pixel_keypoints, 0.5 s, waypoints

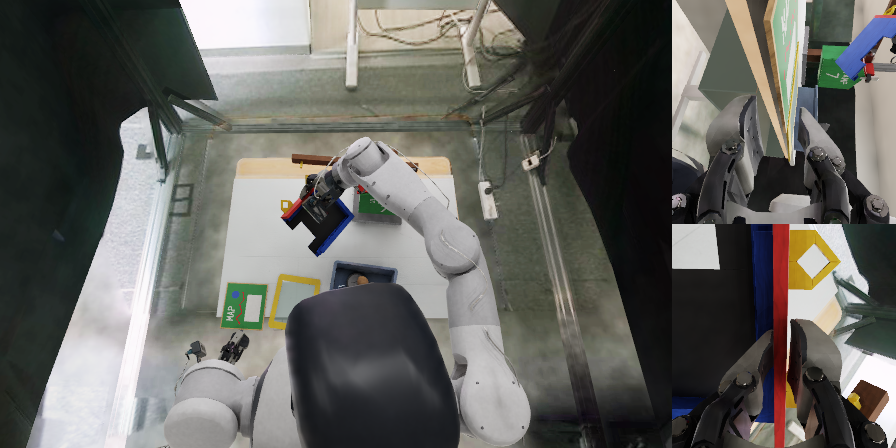R -88 -79 1121, -69 32 65, -63 -71 -31, 9. L -293 340 1201, 38 -80 47, 4 -49 -87, 27. Camera 1239, -1 -39 -92

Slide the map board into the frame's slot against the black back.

R498435500472463499468456501 L388711507407652502409658509
